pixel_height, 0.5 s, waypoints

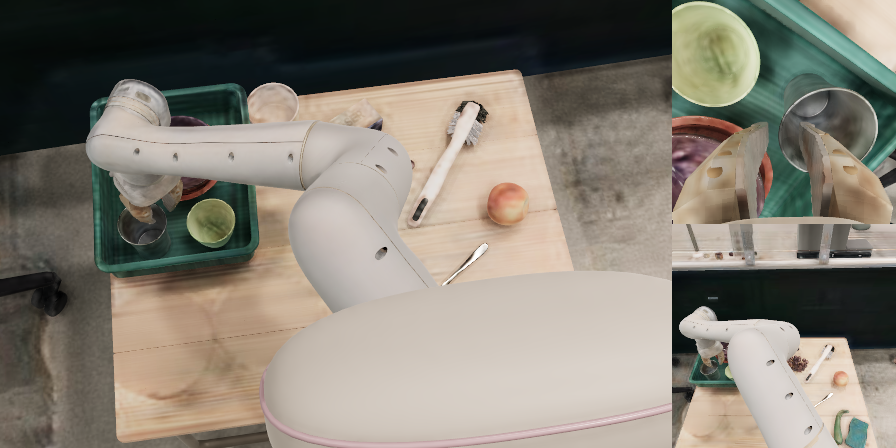R -292 1273 560, -5 100 -4, -76 -7 -64, 32. Camera 1362, 0 92 39, 100 0 0

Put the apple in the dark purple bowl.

R162204120500500500502
